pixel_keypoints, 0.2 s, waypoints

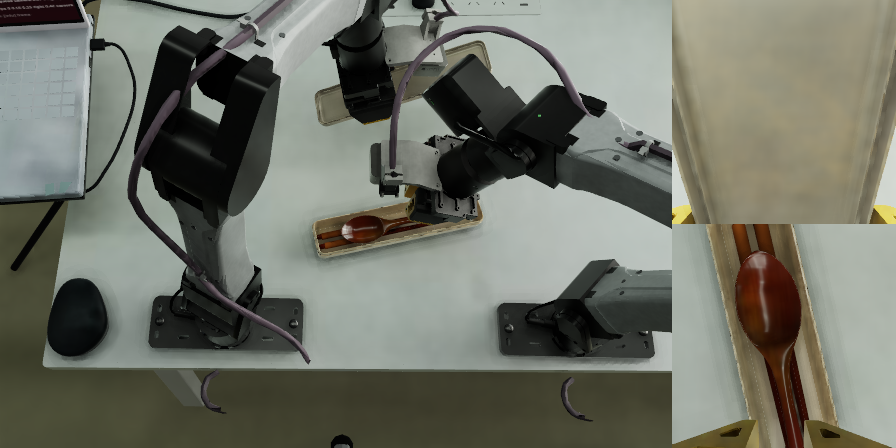R 98 -29 815, -46 30 83, 0 -94 34, 15. L 45 -178 860, 15 32 94, 17 92 -34, 56. Camera 851, 1 -36 -93

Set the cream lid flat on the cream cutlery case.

R658421496578482479578450480 L504218447548322447535259446
